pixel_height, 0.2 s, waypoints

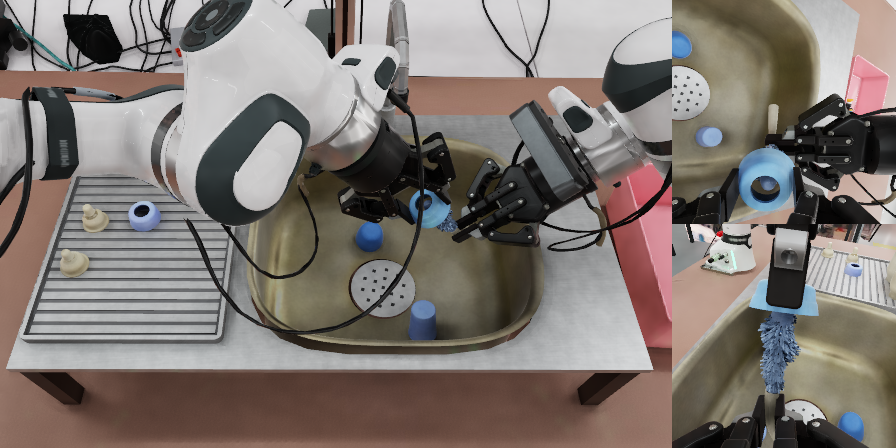R 166 621 411, -76 62 -17, -31 -11 95, 12. L 109 546 399, 57 81 10, 80 -58 16, 48. Camera 873, 0 83 56, 100 0 0

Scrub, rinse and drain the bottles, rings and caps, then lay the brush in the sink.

R458236268489508496488 L426205326500500500460
